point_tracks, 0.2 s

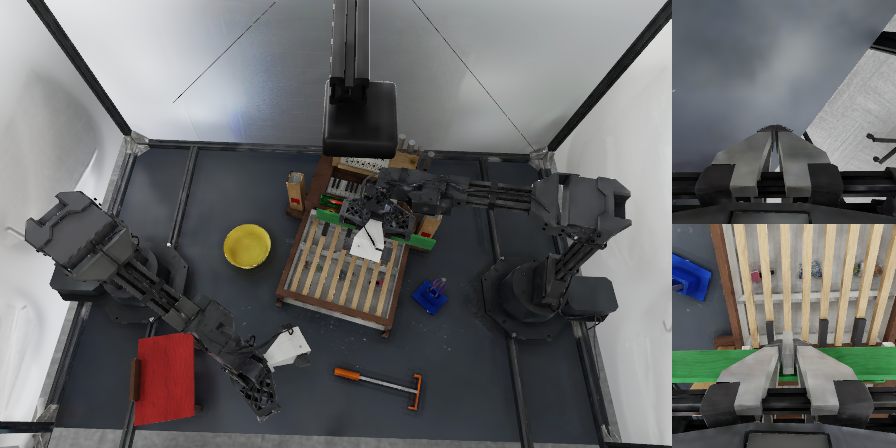R 81 24 897, -5 50 86, -96 -26 10, 10. L -160 347 848, 5 59 80, 50 68 -54, 0. Camera 998, 2 -43 -90
0: (380.3, 205.4, 0.793)
1: (379.3, 236.5, 0.895)
2: (366.2, 232.9, 0.898)
10: (246.1, 372.4, 0.752)
11: (261.4, 393.9, 0.843)
12: (257.6, 385.3, 0.854)

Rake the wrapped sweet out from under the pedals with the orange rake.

0: (380.3, 205.4, 0.793)
1: (377.1, 235.8, 0.896)
2: (368.4, 233.5, 0.898)
10: (244.4, 380.5, 0.753)
11: (264.1, 398.2, 0.846)
12: (257.8, 391.6, 0.855)
